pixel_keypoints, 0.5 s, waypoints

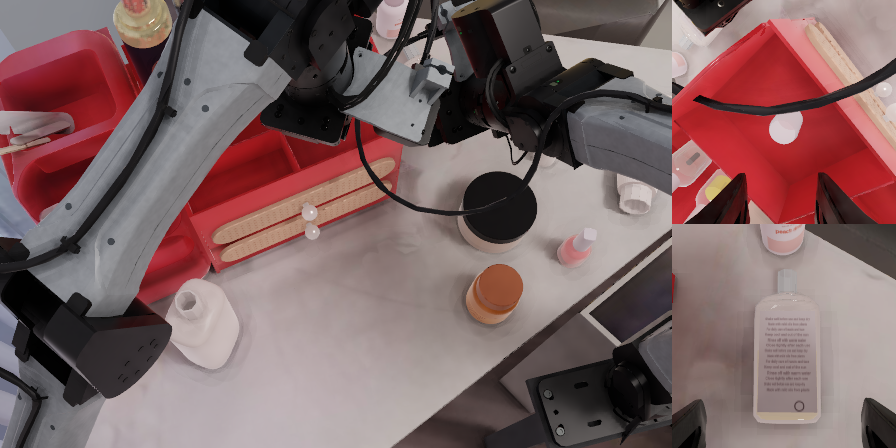R 129 -147 859, -24 -23 94, 91 -39 14, 78. L -8 -111 691, 9 9 99, -28 96 -6, 35. Camera 829, 0 -35 -94

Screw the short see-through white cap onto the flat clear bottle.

R662316500577327500651281500 L478250542485354533505280534
